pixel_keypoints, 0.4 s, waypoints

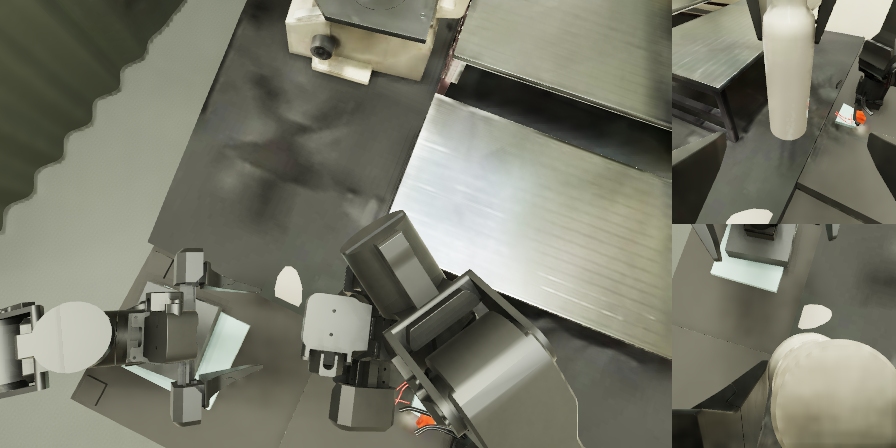R 5 114 475, -45 14 88, 13 -97 22, 42. L -102 127 499, 91 4 42, 5 98 -20, 86. Camera 752, 0 -20 -98

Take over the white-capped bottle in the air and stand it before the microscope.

R566665497504663508506637489 L376655553475711549472584545
